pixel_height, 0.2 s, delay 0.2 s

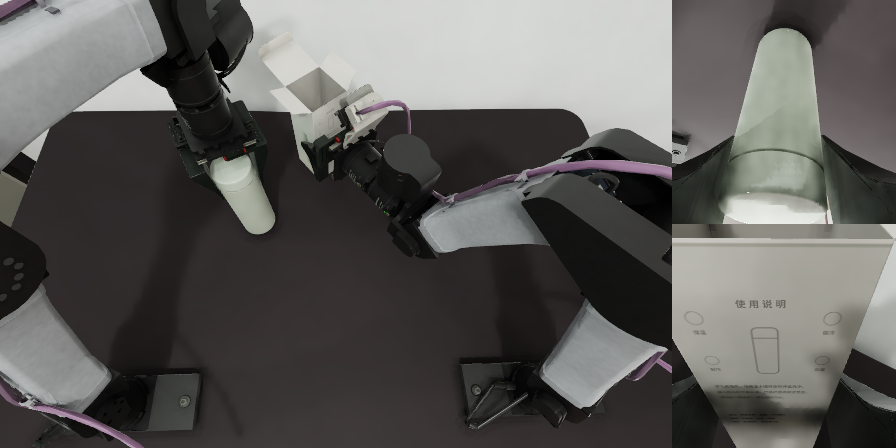R -17 438 356, -63 -1 78, 78 0 63, 66. L -142 419 250, 0 100 -5, 88 2 48, 61. Camera 557, 2 92 39, 100 -2 0

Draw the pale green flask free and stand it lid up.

R322145092496499495494 L238178144502500499488
